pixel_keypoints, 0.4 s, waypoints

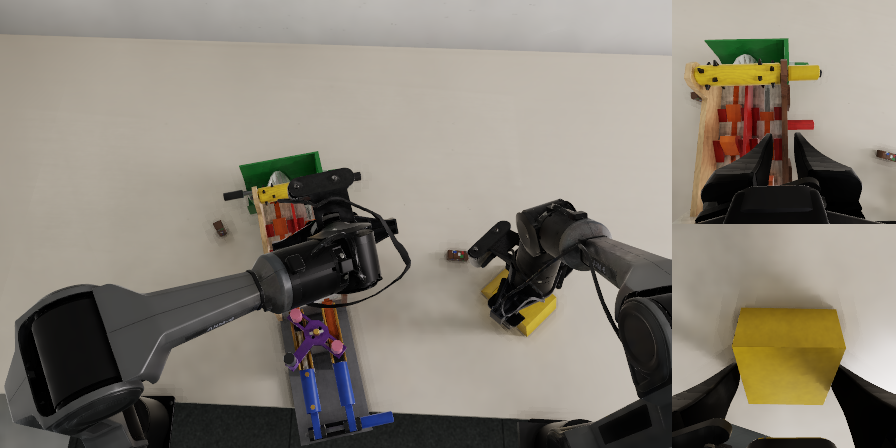R 303 123 834, 18 55 82, 76 -61 24, 88. L -7 9 745, -10 -11 99, 98 -19 8, 21. Camera 840, -1 -38 -93

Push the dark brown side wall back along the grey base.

R698561500664650499711582501 L505525506512502505481511505
